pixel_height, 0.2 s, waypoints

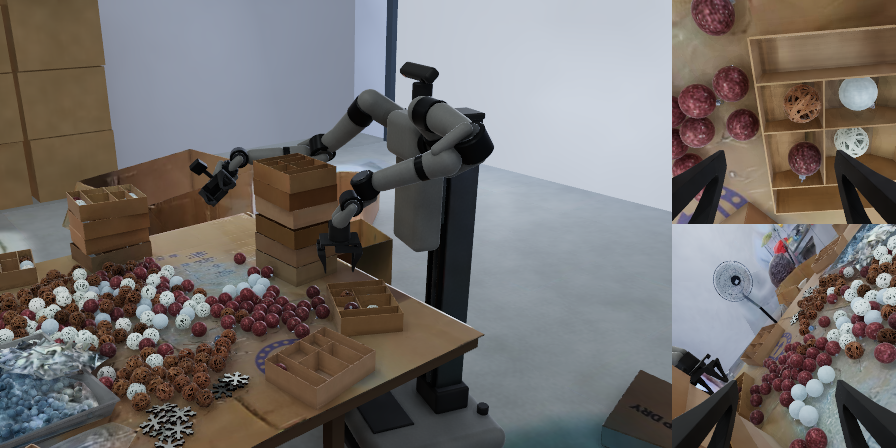R -376 602 1911, 5 4 -100, -73 69 -1, 63. L 8 701 1574, -1 100 9, 100 0 10, 70. Camera 833, 0 34 94, 100 0 0

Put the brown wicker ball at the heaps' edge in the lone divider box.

R215195230501500501501 L339267135499501500502
